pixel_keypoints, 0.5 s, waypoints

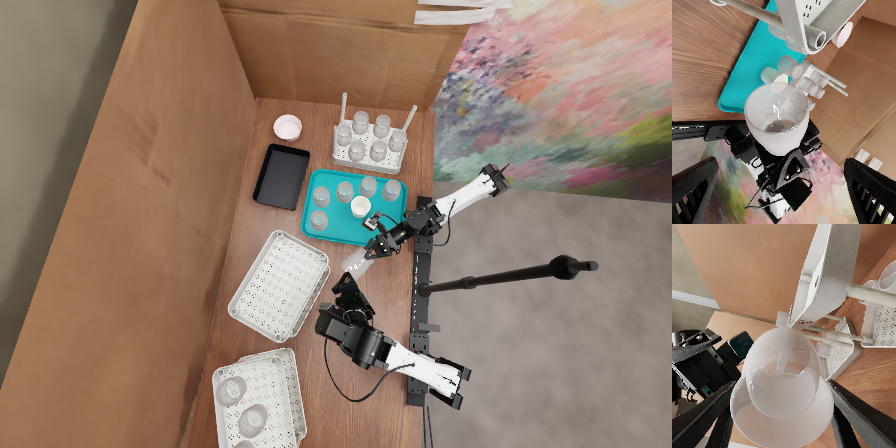R 90 100 1021, -83 52 -19, -16 10 98, 59. L 50 177 939, 3 -58 81, -45 -73 -51, 90. Camera 1310, 0 -27 -96

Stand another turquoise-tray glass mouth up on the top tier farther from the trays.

R561518493532546497527547480 L521641497512571496529608497
